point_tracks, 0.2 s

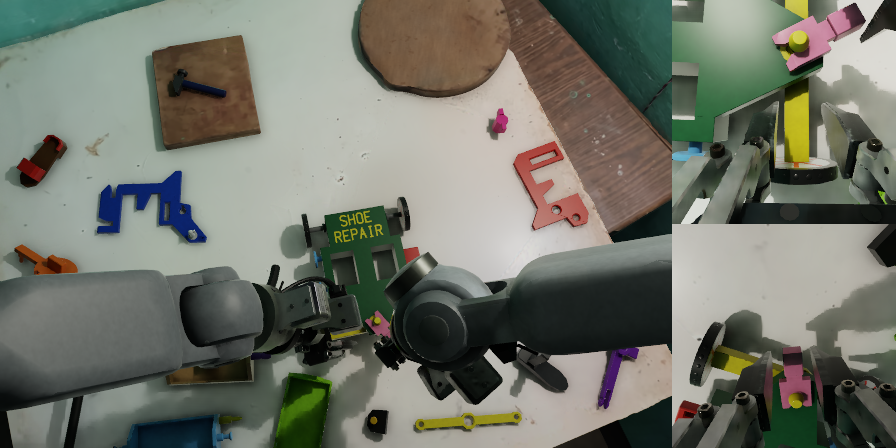R 84 164 861, -6 26 96, -75 62 -22, 29. L 20 155 889, 49 19 85, 20 92 -33, 32. Camera 922, 0 -33 -94
0: (411.9, 334.4, 0.746)
1: (409.1, 330.1, 0.867)
2: (383.0, 353.6, 0.856)
10: (304.9, 327.6, 0.787)
11: (353.4, 349.6, 0.880)
12: (345.9, 314.4, 0.897)

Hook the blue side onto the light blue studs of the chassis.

0: (418.3, 331.8, 0.721)
1: (412.5, 327.0, 0.843)
2: (385.5, 351.3, 0.831)
10: (304.9, 327.7, 0.787)
11: (353.5, 349.9, 0.880)
12: (345.9, 314.4, 0.897)
